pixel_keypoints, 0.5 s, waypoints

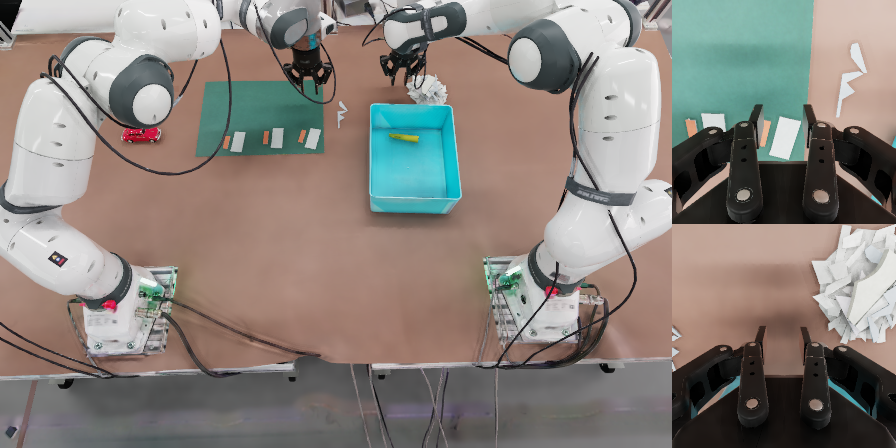R 197 -444 1253, 1 44 90, 100 -3 1, 34. L -78 -400 1203, 2 44 90, 100 -4 0, 36. Camera 1028, -2 -43 -90

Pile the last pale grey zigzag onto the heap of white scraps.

R518264486506310488528309487 L415237442432289447416290448
